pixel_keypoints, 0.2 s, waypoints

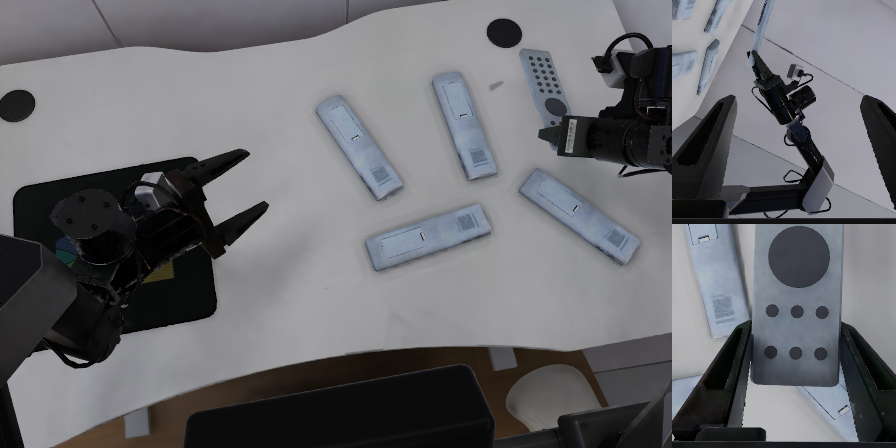R 309 -121 761, -24 -20 95, 97 2 25, 49. L -105 -48 670, 78 -52 34, -19 -72 -66, 75. Camera 778, 0 -32 -95

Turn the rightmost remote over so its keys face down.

R780360484693356483727362484 L325519500400391498424486502
